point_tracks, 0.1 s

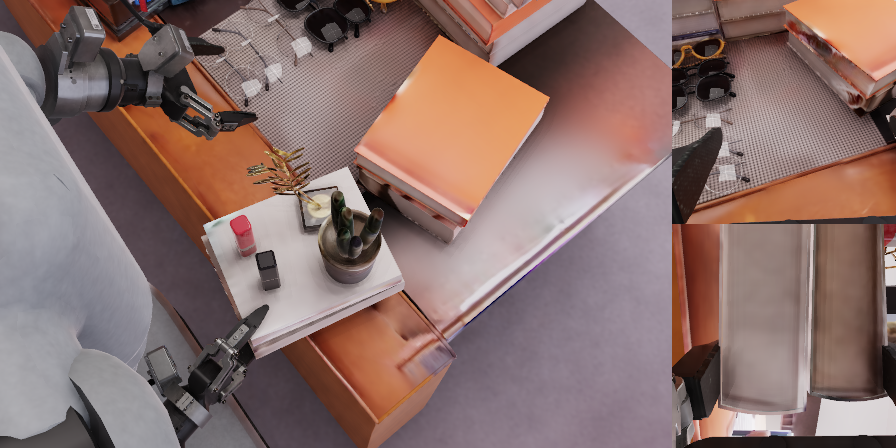R -82 113 999, 64 -71 28, 0 -36 -93, 80. L -115 -170 1019, 74 -8 66, 42 83 -37, 100. Camera 1055, 0 -36 -93
0: (197.7, 396.2, 0.965)
1: (269.9, 329.2, 1.045)
2: (263.7, 307.5, 0.952)
10: (154.0, 81.7, 0.939)
11: (260.5, 123.4, 0.997)
12: (222.9, 47.4, 1.041)

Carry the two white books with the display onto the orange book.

0: (191.8, 393.3, 0.935)
1: (265.2, 320.3, 0.997)
2: (261.5, 306.6, 0.941)
